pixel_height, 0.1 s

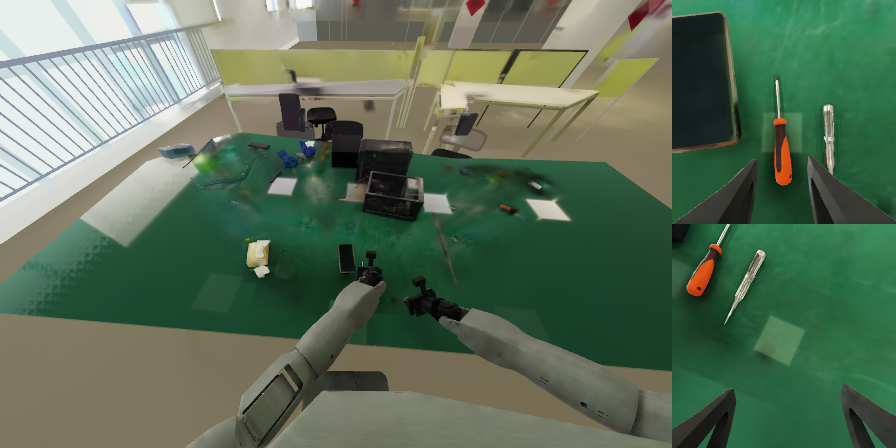R 330 828 265, -19 82 54, 94 0 33, 76. L 145 826 382, 6 81 58, 99 0 -10, 37. Base. Camera 959, 0 78 63, 100 0 0

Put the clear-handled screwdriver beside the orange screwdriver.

R413297131500500500501 L367272133500500500501 B500500500
